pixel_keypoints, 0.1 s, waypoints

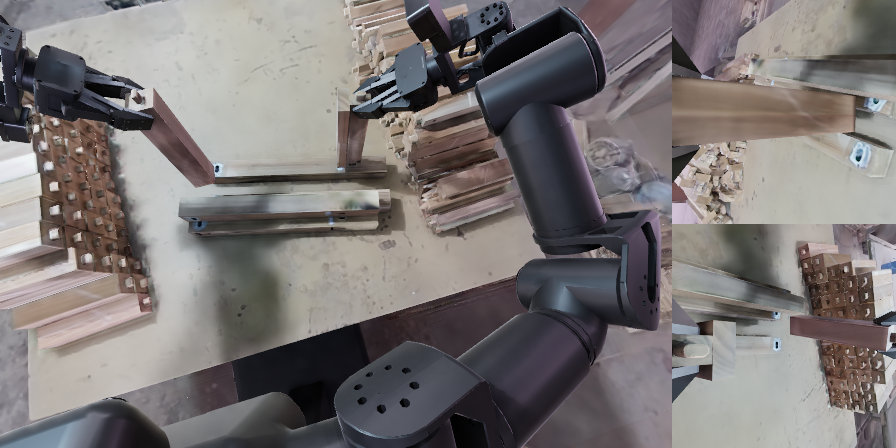R 47 -212 514, -81 17 55, -4 -97 25, 22. L -312 -186 473, 74 10 66, -25 -88 41, 45. Camera 725, 1 -25 -97

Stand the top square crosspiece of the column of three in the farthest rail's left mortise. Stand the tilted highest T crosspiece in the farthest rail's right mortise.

R594274499527328505526314494 L209280509311322490311335530
